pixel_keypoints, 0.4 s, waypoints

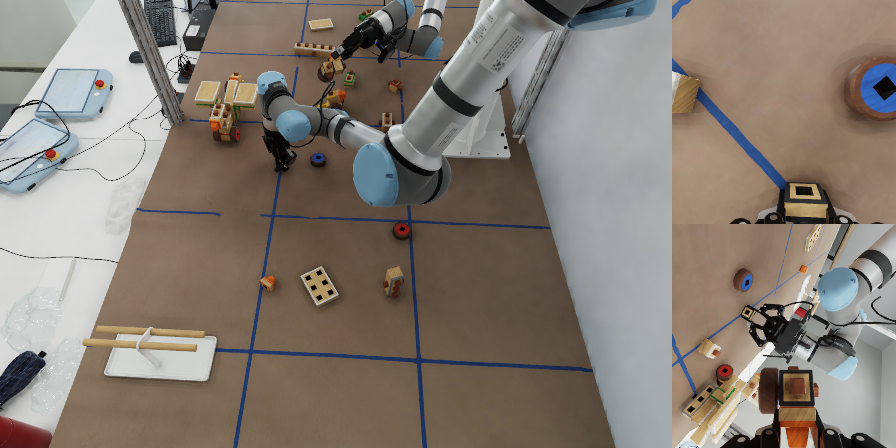R -6 -509 1302, -74 62 -25, 23 -11 -97, 31. L -170 -188 1347, 0 58 82, 68 60 -42, 32. Camera 1007, 0 -58 -82

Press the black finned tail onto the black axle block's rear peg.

R526223500497256489499250512 L442369498449413503445408493
